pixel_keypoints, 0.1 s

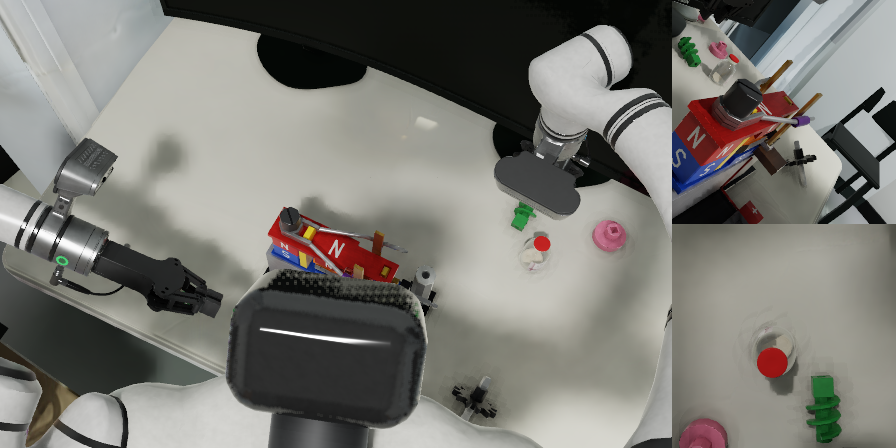R 288 -64 993, 15 28 95, -82 -50 28, 28. L -146 92 831, 88 42 21, 3 39 -92, 12. Camera 981, 0 -42 -91

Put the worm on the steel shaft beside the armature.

R713393507718454506685427507 L279555500374629497378606502
